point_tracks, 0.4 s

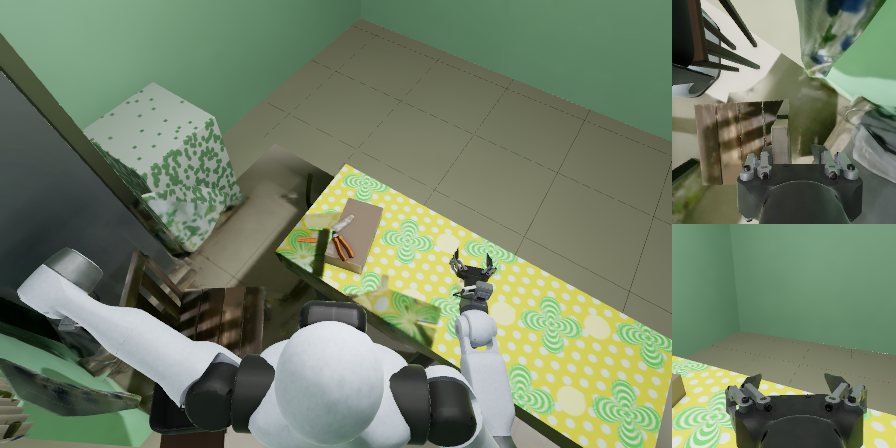R 434 86 1228, 25 -64 72, 97 20 -15, 90. L -698 320 1242, 2 53 85, -100 1 1, 53. Camera 1965, 0 -53 -85
0: (472.8, 279.4, 1.141)
1: (455.0, 247.5, 1.236)
2: (490.2, 254.8, 1.219)
10: (98.8, 310.8, 1.141)
11: (107.7, 323.6, 1.243)
12: (130.1, 323.4, 1.242)

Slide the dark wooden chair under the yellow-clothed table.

0: (472.8, 279.4, 1.141)
1: (454.9, 247.5, 1.236)
2: (490.2, 254.8, 1.220)
10: (94.4, 310.5, 1.140)
11: (103.3, 322.8, 1.243)
12: (125.3, 323.6, 1.241)
